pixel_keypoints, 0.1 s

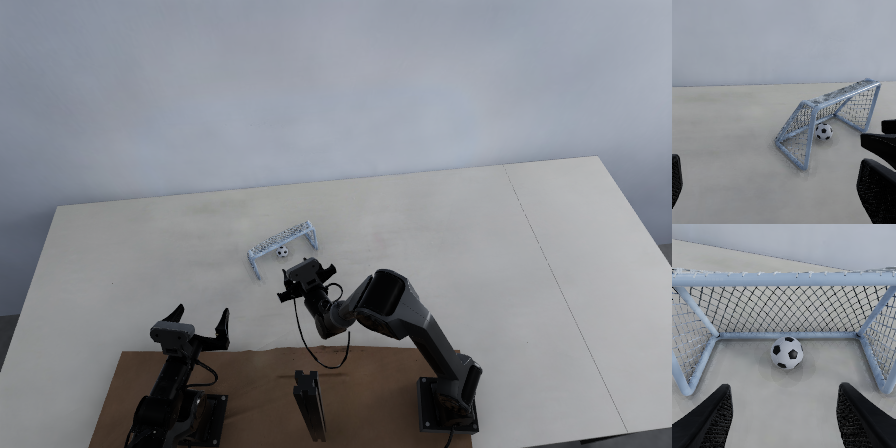R -107 120 1095, -48 -45 75, 85 -44 28, 57. L -302 202 919, 12 -66 74, 99 8 -9, 100. Camera 1050, -1 -57 -82

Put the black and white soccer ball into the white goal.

R481605498448578498476556500 L347704500
